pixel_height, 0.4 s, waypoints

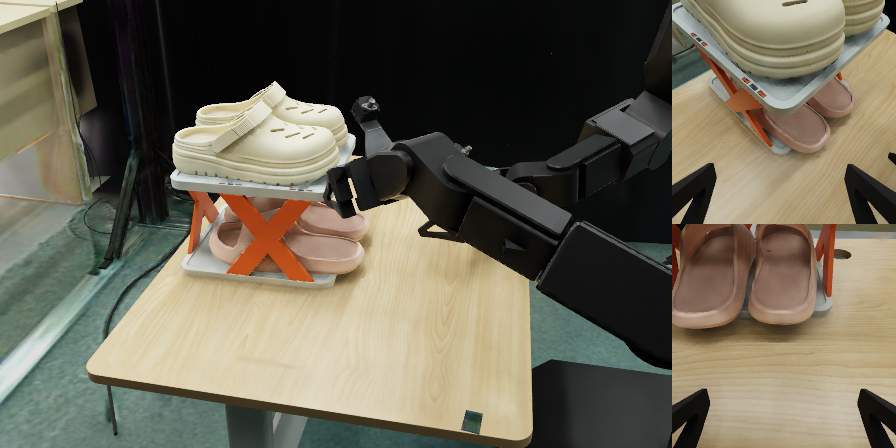R 159 594 1103, -88 44 17, 19 0 98, 99. L 27 446 907, -45 57 69, 83 -1 55, 85. Camera 653, 0 48 88, 100 0 0

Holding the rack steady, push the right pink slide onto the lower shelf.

R430217060501500500501 L354184217501500502514
